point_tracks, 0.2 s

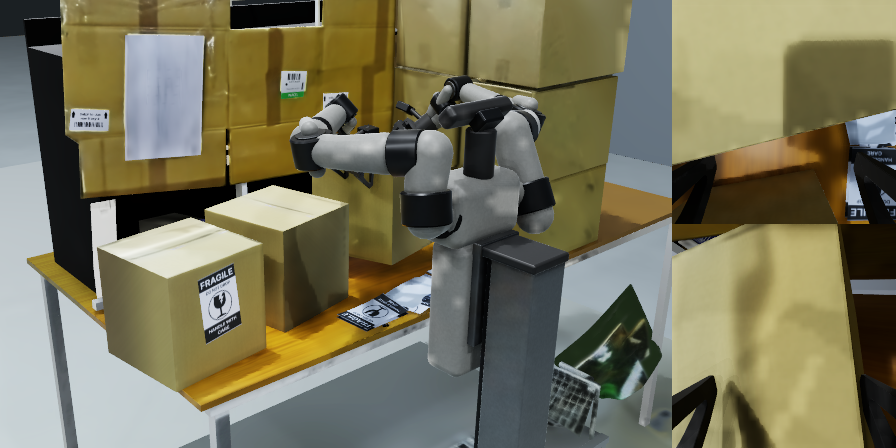R 170 -205 2228, -73 61 33, 52 17 84, 90. L 55 -116 2042, 34 70 63, 66 30 -69, 89. Camera 885, 0 -94 -34
0: (429.1, 123.5, 2.189)
1: (387.4, 146.2, 2.182)
2: (405.3, 155.9, 2.274)
10: (341.4, 143.6, 1.966)
11: (371.9, 184.6, 2.005)
12: (343.2, 173.7, 2.079)

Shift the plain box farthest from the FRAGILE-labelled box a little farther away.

0: (429.1, 127.0, 2.193)
1: (386.7, 148.8, 2.196)
2: (407.0, 159.2, 2.281)
10: (337.9, 146.5, 2.003)
11: (368.5, 187.4, 2.030)
12: (344.7, 175.8, 2.115)
